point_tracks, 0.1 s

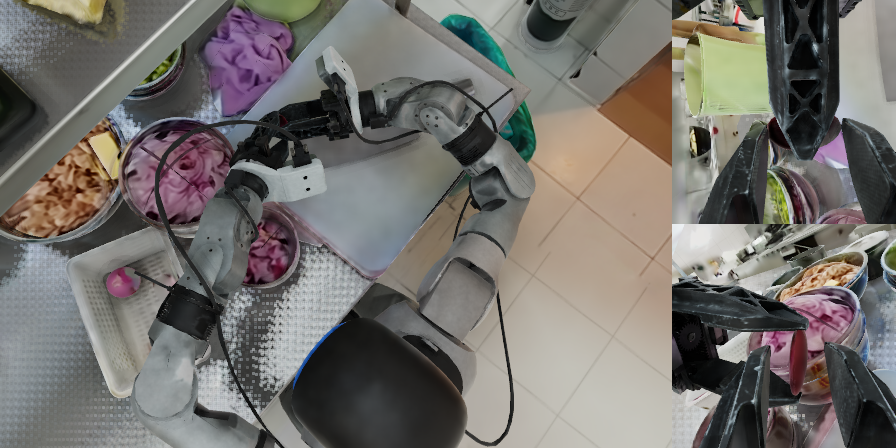R -77 -135 739, -98 17 2, -11 -72 69, 28. L -79 -128 737, 27 -74 62, 13 67 73, 37. Camera 870, 0 -22 -97
0: (366.6, 109.3, 0.737)
1: (280.8, 135.7, 0.723)
2: (279.3, 114.8, 0.756)
10: (245.5, 191.4, 0.663)
11: (282.2, 146.2, 0.759)
12: (273.6, 112.7, 0.716)

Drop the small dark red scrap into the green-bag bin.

0: (366.3, 109.6, 0.736)
1: (280.5, 135.3, 0.724)
2: (279.1, 116.0, 0.754)
10: (245.6, 191.4, 0.663)
11: (279.6, 135.8, 0.745)
12: (276.6, 124.1, 0.730)
